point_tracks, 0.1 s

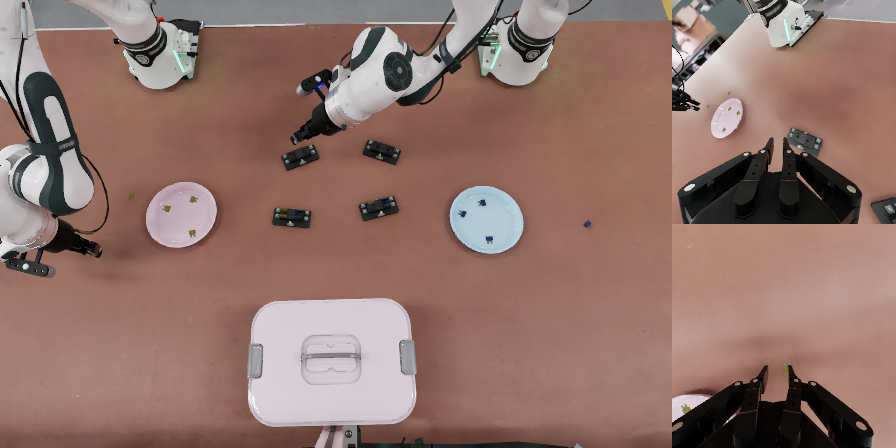R -610 67 1039, 5 33 94, -97 -20 12, 35. L -92 -212 1027, -59 17 79, 62 -53 58, 18. Camera 1034, -2 -35 -94
0: (57.2, 236.7, 0.926)
1: (100.1, 253.4, 1.036)
2: (80.2, 248.8, 1.042)
10: (326.2, 119.6, 0.932)
11: (303.7, 134.5, 1.038)
12: (293.1, 140.9, 1.016)

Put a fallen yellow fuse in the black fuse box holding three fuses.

0: (55.6, 231.6, 0.932)
1: (97.5, 250.2, 1.041)
2: (79.0, 243.2, 1.050)
10: (326.4, 119.3, 0.931)
11: (304.0, 134.3, 1.037)
12: (293.4, 140.6, 1.015)
